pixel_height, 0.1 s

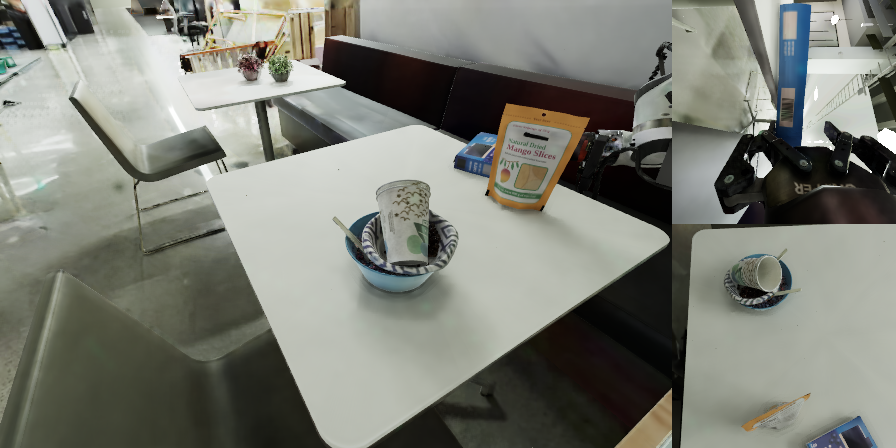R 497 384 861, -92 9 39, -9 -100 3, 85. Camera 422, -2 60 80, 100 4 0

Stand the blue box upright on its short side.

R516144035500503501496
